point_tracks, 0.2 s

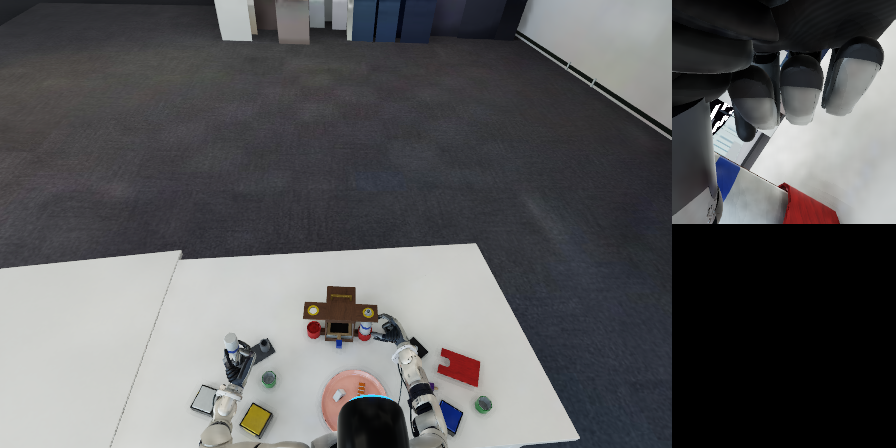R 127 326 1136, -88 8 47, -29 71 -65, 43, tips -15 -69 126, -15 -125 125, -1 -82 78, 13 -84 73, 29 -89 66. L -296 352 1023, -62 -51 59, 78 -43 45, 33, tips 20 69 134, 18 114 133, 20 80 82, 32 83 74, 44 86 63. Camera 1125, 3 -68 -73
0: (412.9, 329.2, 1.080)
1: (377.9, 318.2, 1.156)
2: (373.7, 335.8, 1.116)
3: (-0.015, -0.069, 0.126)
4: (-0.015, -0.125, 0.125)
5: (-0.001, -0.082, 0.078)
6: (0.013, -0.084, 0.073)
7: (0.029, -0.089, 0.066)
10: (252.8, 379.4, 0.952)
11: (240.7, 341.8, 1.035)
12: (223.9, 352.6, 1.011)
13: (0.020, 0.069, 0.134)
14: (0.018, 0.114, 0.133)
15: (0.020, 0.080, 0.082)
16: (0.032, 0.083, 0.074)
17: (0.044, 0.086, 0.063)

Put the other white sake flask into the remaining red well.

0: (412.9, 329.2, 1.080)
1: (378.1, 317.6, 1.158)
2: (373.5, 336.4, 1.114)
3: (-0.015, -0.070, 0.126)
10: (252.7, 377.9, 0.943)
11: (235.7, 343.5, 1.020)
12: (229.3, 347.6, 1.011)
